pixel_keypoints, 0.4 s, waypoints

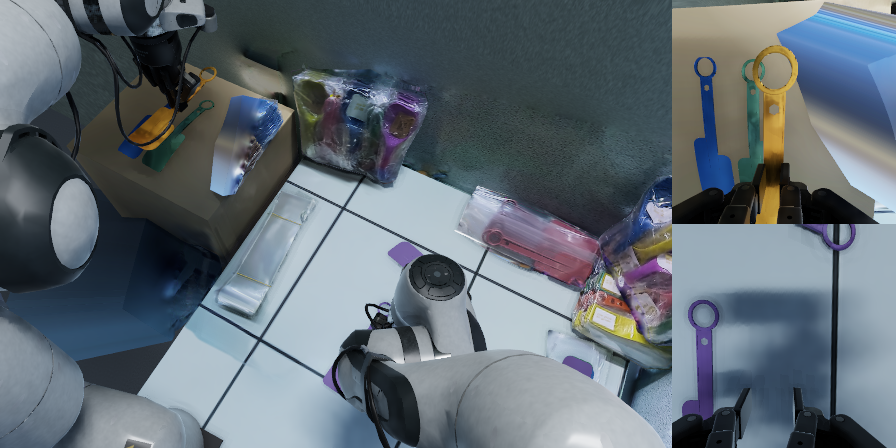R 124 236 901, 1 49 87, 85 45 -26, 39. L -297 -227 908, -3 51 86, 85 46 -25, 16. Camera 954, 0 -47 -88

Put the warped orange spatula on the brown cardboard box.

R550646526533663524557686525 L290214541314296538306291533
